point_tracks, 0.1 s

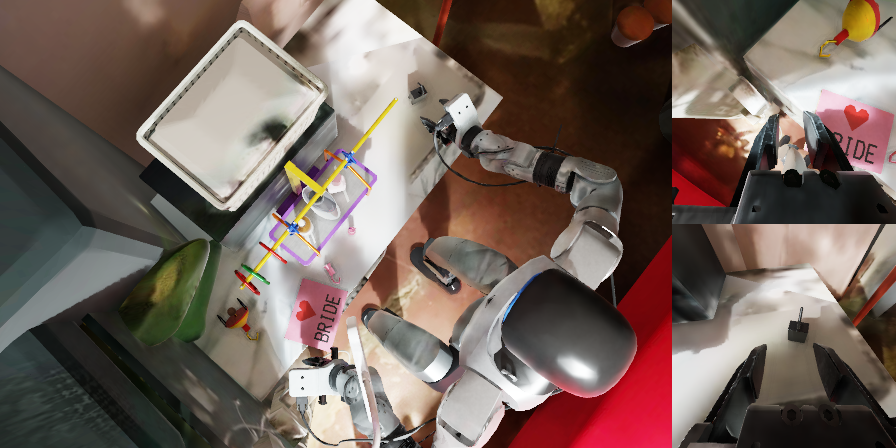R 202 -235 1147, -59 -58 56, 76 -64 12, 50. L -56 287 1090, -58 6 81, -2 -100 6, 23. Camera 1170, 0 -14 -99
0: (475.3, 139.6, 1.079)
1: (420.9, 121.6, 1.142)
2: (445.5, 100.8, 1.151)
10: (343.7, 379.7, 0.992)
11: (307.5, 358.3, 1.091)
12: (307.9, 380.2, 1.089)

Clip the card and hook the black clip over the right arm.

0: (462.2, 137.9, 1.089)
1: (415.3, 113.4, 1.159)
2: (443.7, 97.3, 1.164)
10: (353.1, 386.4, 0.996)
11: (311.6, 360.3, 1.085)
12: (312.9, 380.7, 1.089)
